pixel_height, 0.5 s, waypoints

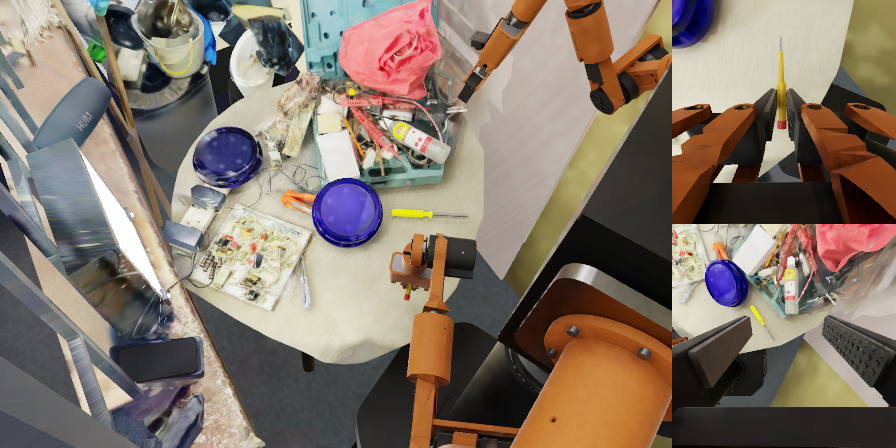R 273 858 836, -19 97 13, 59 1 81, 73. L 157 1124 530, 9 96 27, 97 -2 -26, 10. Camera 1202, 0 86 52, 100 0 0

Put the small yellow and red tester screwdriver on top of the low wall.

R473086345500500500500 L401281103500489500495
